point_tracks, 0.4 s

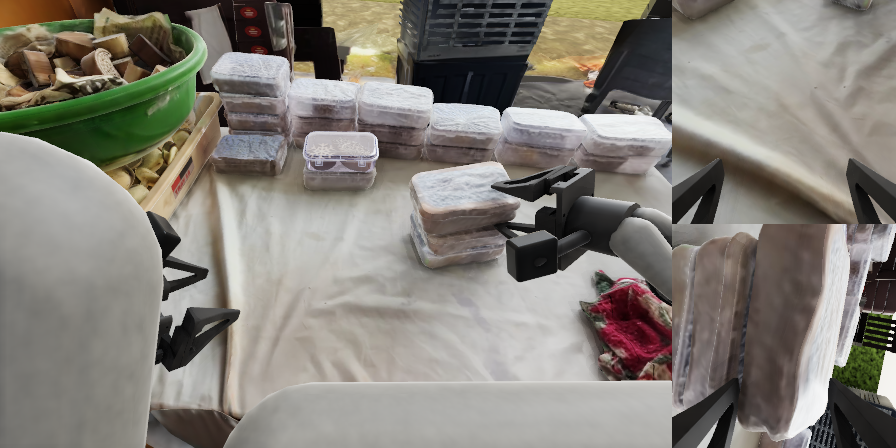R 223 -23 443, -51 -22 83, -25 -88 -39, 57. L -152 88 412, 63 -3 77, 67 53 -53, 79. Base. Camera 416, -1 -70 -71
0: (610.6, 227.6, 0.343)
1: (504.7, 231.8, 0.458)
2: (501.5, 179.8, 0.428)
10: (99.3, 318.6, 0.319)
11: (233.9, 322.0, 0.386)
12: (196.2, 270.7, 0.438)
base: (0.000, 0.000, 0.000)

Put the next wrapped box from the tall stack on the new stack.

0: (630.9, 233.5, 0.332)
1: (517.5, 235.7, 0.448)
2: (515.3, 182.1, 0.417)
10: (99.3, 318.5, 0.319)
11: (234.1, 322.4, 0.386)
12: (195.9, 270.5, 0.438)
